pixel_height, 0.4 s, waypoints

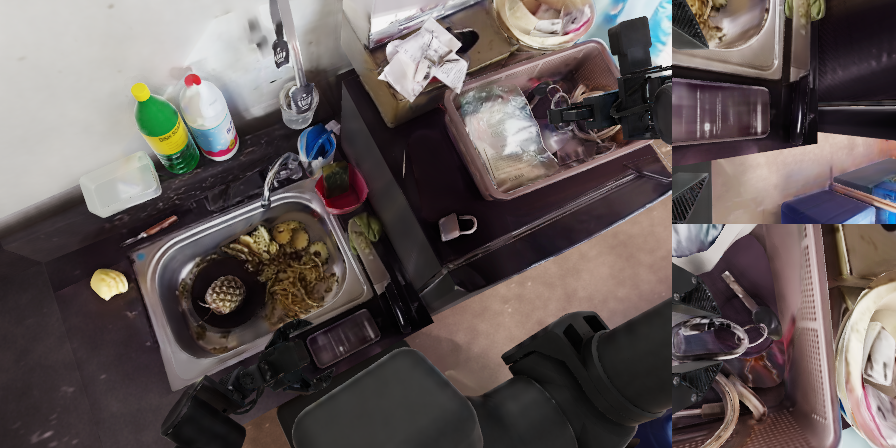R 442 773 466, -12 88 46, 97 0 25, 41. L -26 1042 38, 63 71 32, 45 0 -89, 102. Camera 1134, 0 96 30, 100 0 0

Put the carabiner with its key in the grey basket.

R561115353500500500514 L324346092500500500501
